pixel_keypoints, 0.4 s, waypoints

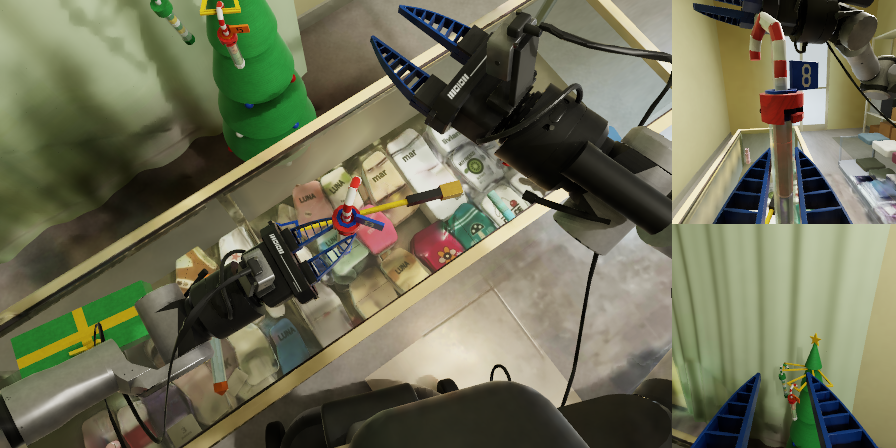R 64 -209 520, -78 -62 12, 63 -76 19, 45. L 10 10 664, 86 -51 -5, 49 84 -22, 22. Camera 910, 0 -25 -97

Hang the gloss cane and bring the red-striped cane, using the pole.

R658349581564276547597215526 L434577500511520504503502496
